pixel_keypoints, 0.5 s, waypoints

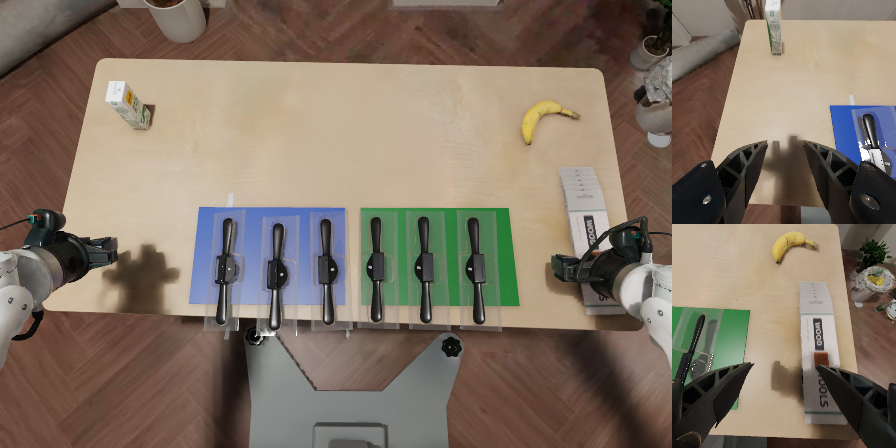R 441 67 762, 4 -18 98, 100 -2 -5, 79. L -416 33 744, 2 -23 97, 100 0 -2, 42. Camera 854, -1 -29 -96

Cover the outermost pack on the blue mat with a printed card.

R812581575741549562796547562 L219561500282528500245528500
